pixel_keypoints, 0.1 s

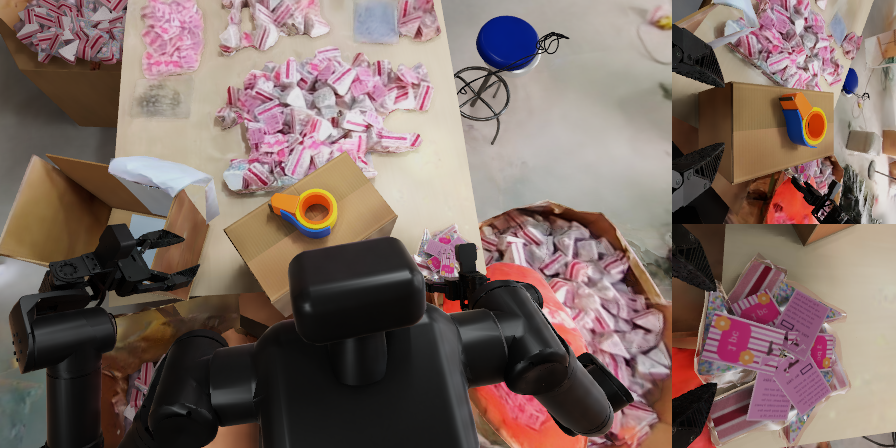R 317 165 1323, -12 -4 99, 99 -8 12, 95. L -300 61 918, 59 -16 79, 57 78 -26, 64. Camera 1342, 0 -31 -95

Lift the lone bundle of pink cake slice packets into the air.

R620592504587584504620578503 L302564500365566501348522499
